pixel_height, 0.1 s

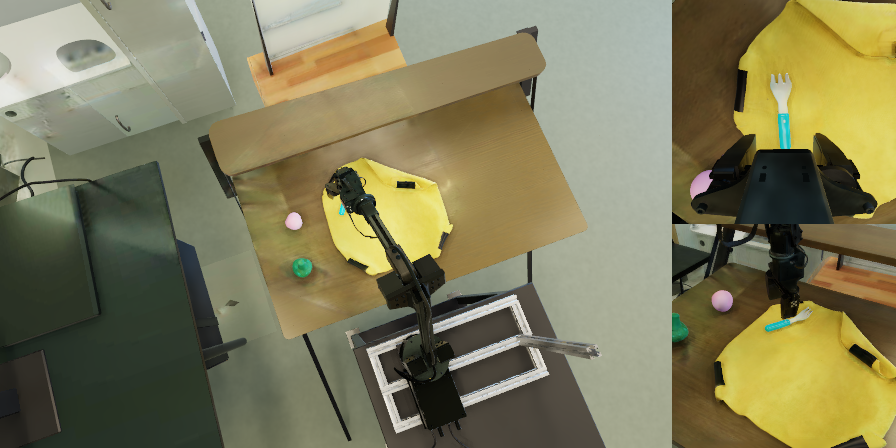R 21 1001 262, -2 100 3, 95 3 -31, 56. Camera 1060, 0 98 19, 100 0 0

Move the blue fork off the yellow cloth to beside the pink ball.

R345201047498496499500
